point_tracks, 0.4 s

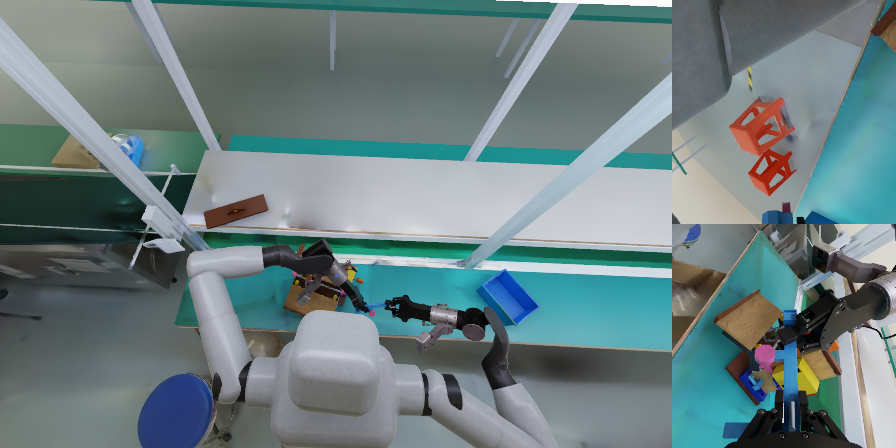R 176 270 932, -89 -8 45, -10 -93 -36, 14. L 96 277 936, 58 74 33, -7 -36 93, 15. Camera 1196, 2 -49 -87
0: (426.4, 313.2, 0.878)
1: (389.1, 309.4, 0.938)
2: (388.8, 301.1, 0.926)
10: (344.2, 282.8, 0.897)
11: (364.0, 303.8, 0.952)
12: (365.7, 310.4, 0.920)

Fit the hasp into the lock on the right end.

0: (426.4, 313.2, 0.878)
1: (389.0, 307.8, 0.935)
2: (388.8, 302.8, 0.928)
10: (341.1, 278.9, 0.891)
11: (361.2, 300.2, 0.947)
12: (362.8, 306.8, 0.914)
